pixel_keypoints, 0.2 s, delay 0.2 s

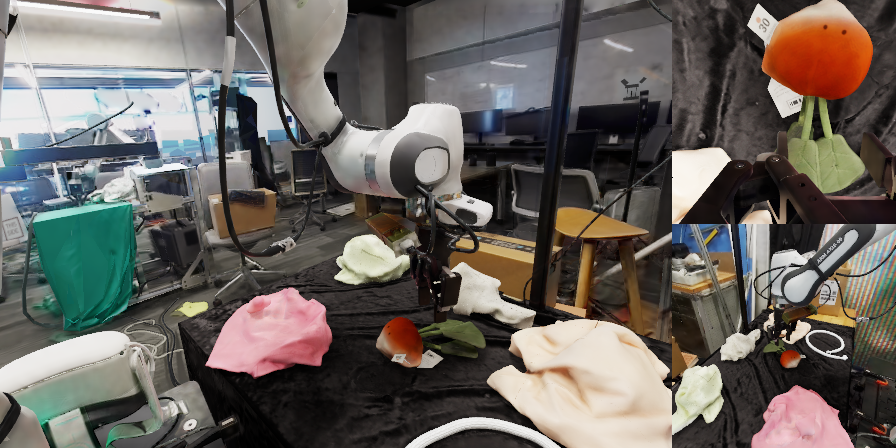R 173 153 598, 7 96 28, -22 -26 94, 57. Camera 423, -8 -95 -29

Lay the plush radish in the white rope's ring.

R595565517605672522584640511
